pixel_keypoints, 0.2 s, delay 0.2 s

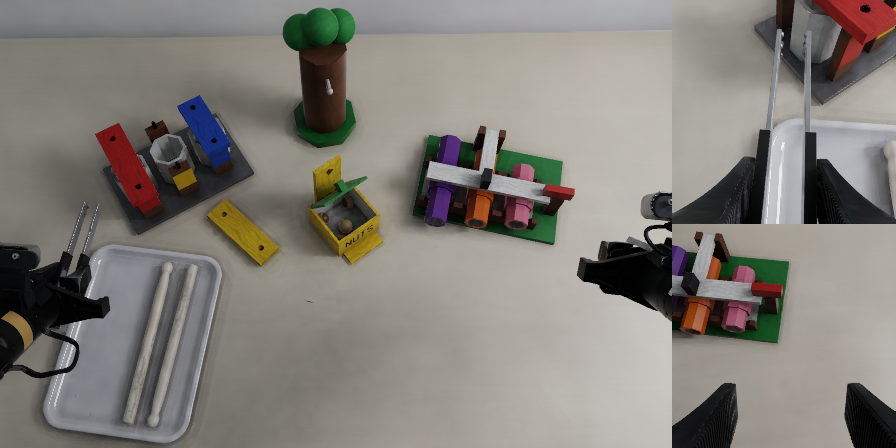R 332 35 683, 6 -25 97, 99 11 -3, 58. L -351 66 812, 10 -39 92, 99 8 -8, 31. Camera 856, 0 -41 -91

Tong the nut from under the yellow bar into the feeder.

R851606500762541500836553500 L187705498263632497230621499
